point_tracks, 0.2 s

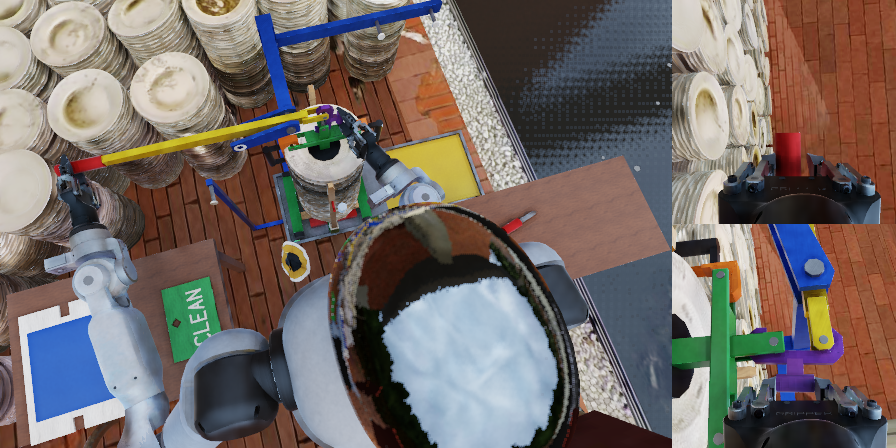R 7 -267 912, -64 -76 15, 10 -28 -96, 40. L -595 -137 827, -42 -86 28, 2 -31 -95, 35. Camera 1474, 0 -23 -97
0: (370.5, 151.2, 0.894)
1: (337.6, 122.3, 0.941)
2: (340.2, 108.8, 0.883)
10: (82.2, 208.5, 0.794)
11: (61.3, 156.9, 0.802)
12: (77.5, 168.4, 0.853)

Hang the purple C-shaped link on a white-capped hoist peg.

0: (371.3, 150.7, 0.892)
1: (339.2, 117.5, 0.921)
2: (339.9, 113.0, 0.901)
10: (73.0, 205.7, 0.770)
11: (53.2, 151.1, 0.775)
12: (68.7, 162.7, 0.825)
